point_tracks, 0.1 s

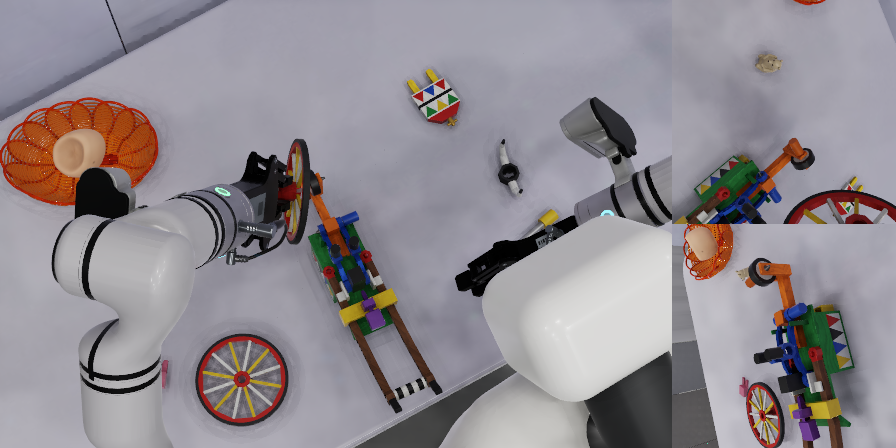R 148 63 1138, -77 43 47, 60 23 77, 25. L -54 -30 1033, 30 -18 94, 11 -97 -22, 18. Camera 1205, 0 -33 -94
0: (573.0, 235.9, 1.081)
1: (464.1, 279.4, 1.121)
2: (485.0, 287.1, 1.155)
10: (231.8, 213.4, 0.921)
11: (282.1, 173.4, 1.029)
12: (278.3, 212.0, 1.037)

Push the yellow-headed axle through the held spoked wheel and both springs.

0: (572.9, 235.9, 1.081)
1: (463.8, 279.4, 1.121)
2: (485.0, 287.1, 1.156)
10: (255.8, 196.2, 0.926)
11: (309.0, 180.1, 1.037)
12: (311.3, 200.5, 1.038)
